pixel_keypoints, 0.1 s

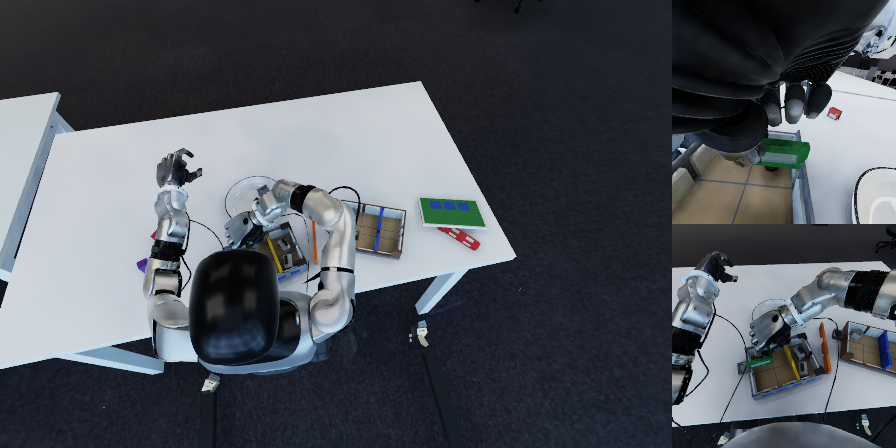R -228 66 822, 1 52 85, 91 -36 21, 7, tips -9 -86 129, -10 -106 128, 0 -81 80, 14 -82 76, 29 -85 72. L -377 -161 847, 39 -31 87, -53 -85 -6, 34, tips -8 69 135, -10 116 133, 0 80 80, 14 84 74, 31 84 74. Camera 831, 0 -50 -87

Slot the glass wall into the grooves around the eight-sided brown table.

R401502504410541504417536502t500500500i500500500m500500500 L321421500354395500367425500t500500500i500500500m500500500r500500500
